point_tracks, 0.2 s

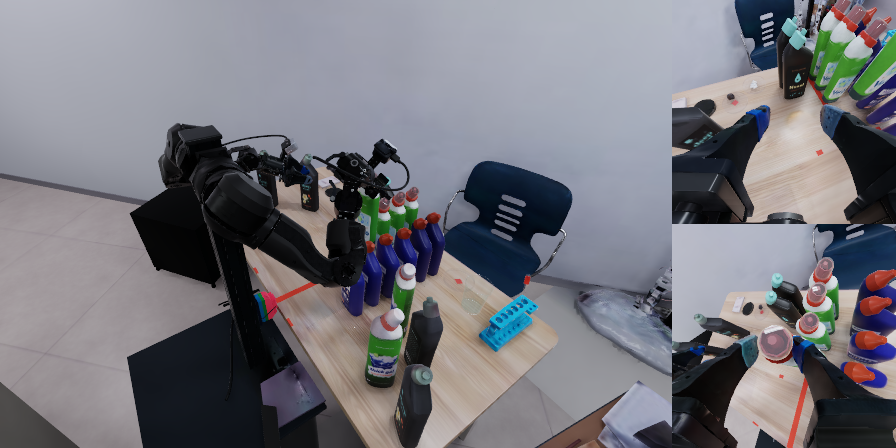R 97 -120 886, 30 -3 95, 71 67 -20, 32. L -87 -154 1064, 89 22 41, 21 58 -78, 51. Camera 784, 0 -80 -60
0: (361.9, 174.5, 0.772)
1: (365.0, 173.3, 0.891)
2: (379.1, 185.7, 0.881)
10: (273.0, 165.4, 1.015)
11: (310.6, 181.6, 1.037)
12: (307.3, 171.3, 1.092)

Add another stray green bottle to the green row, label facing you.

0: (358.0, 184.2, 0.796)
1: (368.6, 185.3, 0.910)
2: (373.7, 190.2, 0.905)
10: (273.0, 165.4, 1.015)
11: (310.6, 181.7, 1.036)
12: (307.3, 171.3, 1.092)
